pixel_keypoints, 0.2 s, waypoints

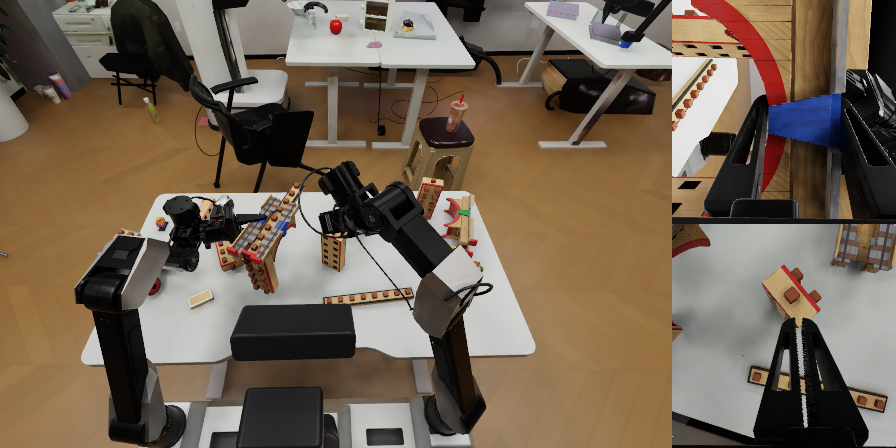R 9 -13 702, -23 0 97, 94 -25 22, 4. L -184 -1 762, 97 -16 16, 2 -64 -77, 38. Camera 804, 1 -63 -78

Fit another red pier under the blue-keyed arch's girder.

R518490500500493501508490499 L392526474441515487442522448
